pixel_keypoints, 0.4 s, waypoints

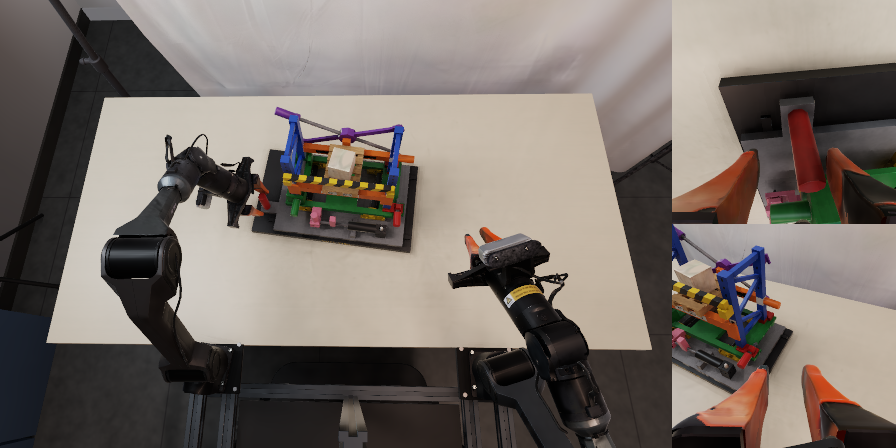R 250 26 714, -20 -62 76, 96 -28 3, 26. L -183 -53 977, 47 27 84, 16 -96 22, 45. Camera 980, -3 -33 -94

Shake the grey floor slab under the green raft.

R678598500629528500654517500 L395441516431443516426486517
